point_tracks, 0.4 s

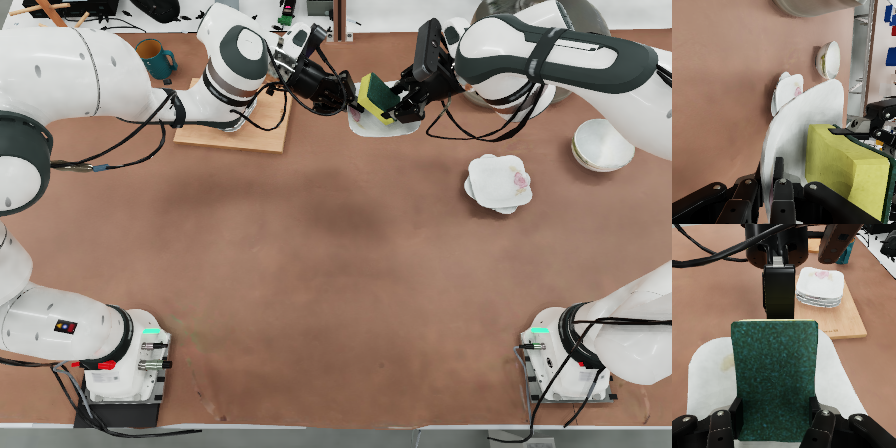R 112 -259 861, -69 15 71, 18 -91 36, 54. L 48 -259 894, 82 32 47, 56 -27 -79, 10. Camera 1032, -1 -36 -93
0: (436.2, 81.9, 0.776)
1: (385.8, 118.2, 0.848)
2: (390.3, 90.6, 0.875)
10: (312.1, 82.3, 0.838)
11: (361.7, 105.0, 0.882)
12: (353.7, 111.8, 0.906)

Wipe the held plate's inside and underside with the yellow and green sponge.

0: (432.5, 56.2, 0.809)
1: (385.7, 86.3, 0.889)
2: (387.4, 74.5, 0.900)
10: (311.7, 82.7, 0.835)
11: (360.5, 105.6, 0.883)
12: (355.2, 111.6, 0.897)
